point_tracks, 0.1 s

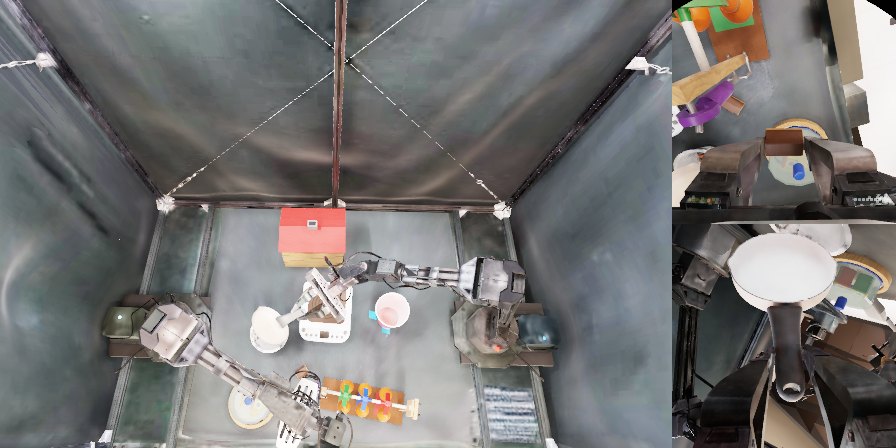R -100 237 1046, -82 54 20, 56 82 11, 19. L -109 460 977, -16 37 91, -35 85 -40, 35. Camera 1233, 2 -43 -90
0: (335.2, 290.4, 1.022)
1: (294.1, 307.2, 1.044)
2: (302.6, 318.9, 1.048)
10: (295.4, 412.0, 0.867)
11: (288.0, 420.4, 0.966)
12: (296.6, 397.6, 0.988)

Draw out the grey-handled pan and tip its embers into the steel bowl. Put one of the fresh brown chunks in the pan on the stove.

0: (335.3, 289.5, 1.022)
1: (295.6, 308.1, 1.045)
2: (301.2, 315.9, 1.048)
10: (295.6, 412.1, 0.867)
11: (289.2, 417.4, 0.968)
12: (295.6, 400.5, 0.985)
